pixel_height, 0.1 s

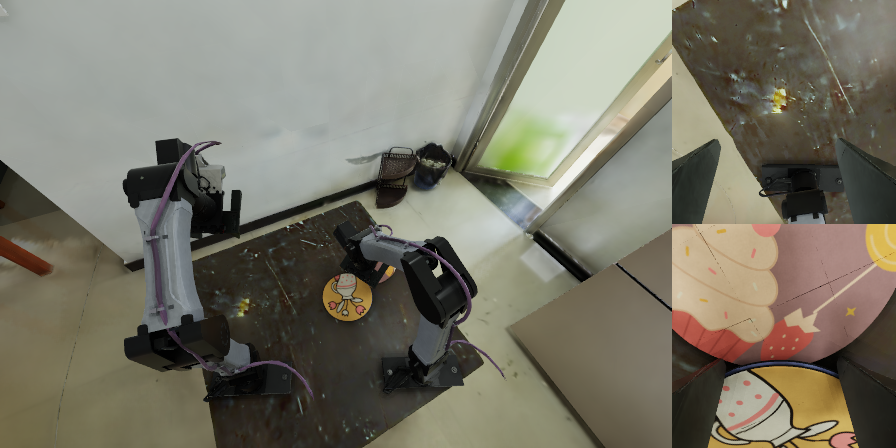R 91 807 407, 23 93 28, 80 -2 -60, 85. L -282 519 378, -4 89 45, 100 2 5, 87. Camera 827, 0 79 62, 100 -1 0

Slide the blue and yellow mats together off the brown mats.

R360278017501499500501 L219233308
